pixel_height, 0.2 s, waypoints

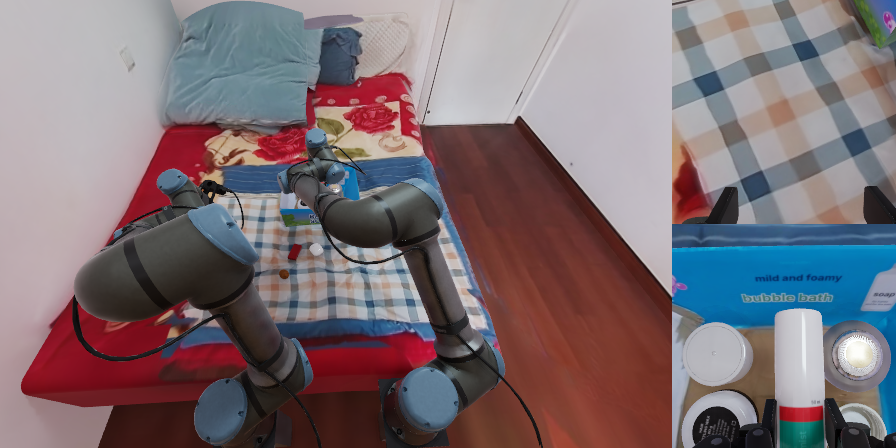R -91 832 932, -1 95 31, 100 0 3, 33. L -445 793 677, 10 95 30, 94 1 -35, 82. Camera 987, -2 76 65, 100 3 0

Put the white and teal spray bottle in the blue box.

R320187136500500500467 L225225194500500500501
